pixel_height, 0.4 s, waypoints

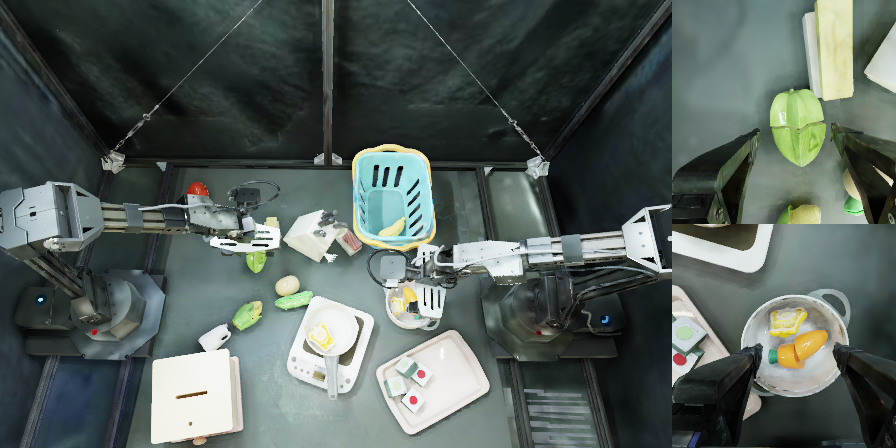R 182 902 283, -28 96 2, 8 1 100, 60. L -178 955 401, 3 99 16, 100 -3 -3, 60. Camera 1002, 2 89 45, 100 -2 0

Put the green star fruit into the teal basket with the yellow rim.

R411294100500500500501 L253254045500502501500
